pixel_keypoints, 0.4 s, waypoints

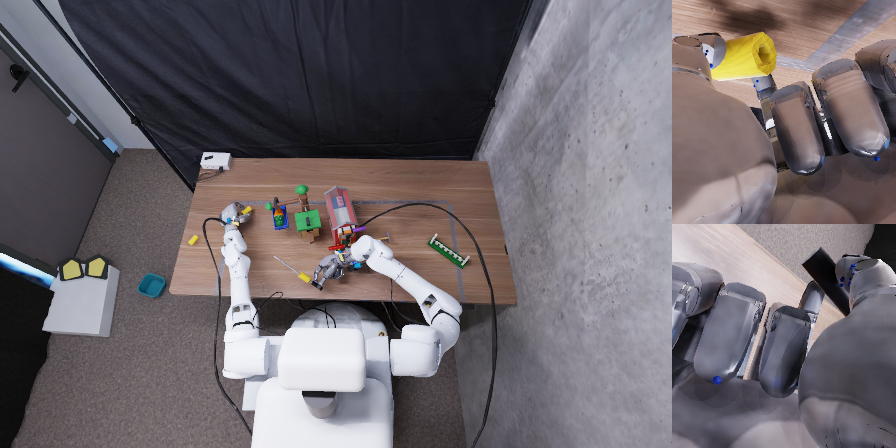R -73 247 1404, -38 92 -1, 25 9 -96, 14, tips -53 -151 231, -51 -173 231, -28 -145 135, -6 -146 132, 13 -153 122. L -415 -59 1638, 31 3 95, -81 -51 28, 20, tips -67 153 215, -69 184 218, -37 152 123, -16 154 122, 3 162 113. Camera 1455, -2 -46 -89

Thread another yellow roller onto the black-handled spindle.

R493551500481591496483593505t500500500 L395480456409481457412485461t500500500i500500500r500500500
